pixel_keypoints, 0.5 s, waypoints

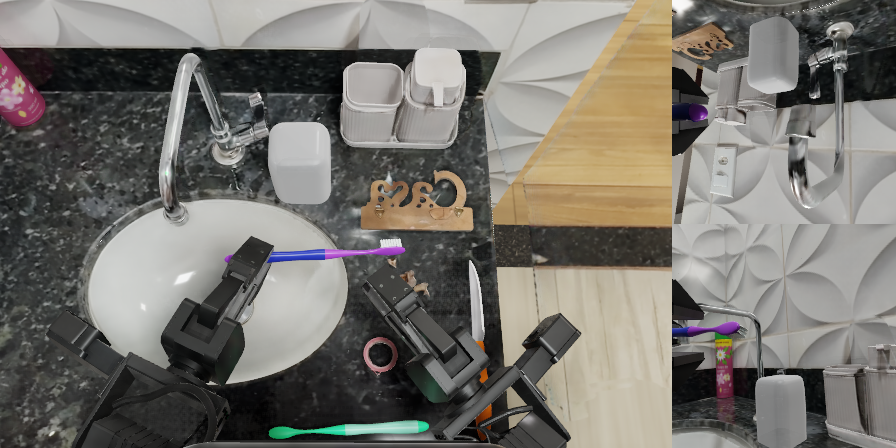R 47 64 604, -62 -76 18, -10 31 95, 26. L -80 34 596, 41 -77 48, 6 -50 -86, 12. Camera 757, 0 -33 -94

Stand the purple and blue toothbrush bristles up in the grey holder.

R598685505524537507519552500 L358709500421545509421558492
